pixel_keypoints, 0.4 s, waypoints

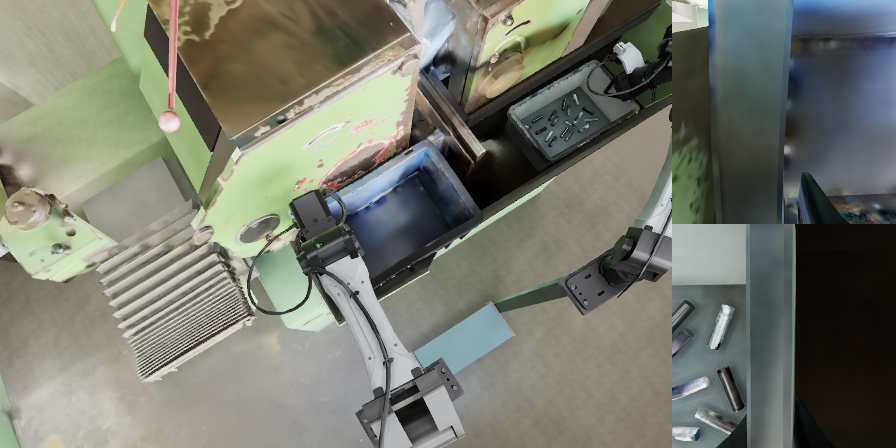R 727 -353 1203, -18 1 98, 86 -48 16, 12. L -10 60 887, -2 9 100, 85 -52 6, 15. Camera 1274, -10 -25 -96

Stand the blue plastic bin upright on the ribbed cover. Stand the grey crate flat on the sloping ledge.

R810274495767296494772291493 L496539449500526455491534458
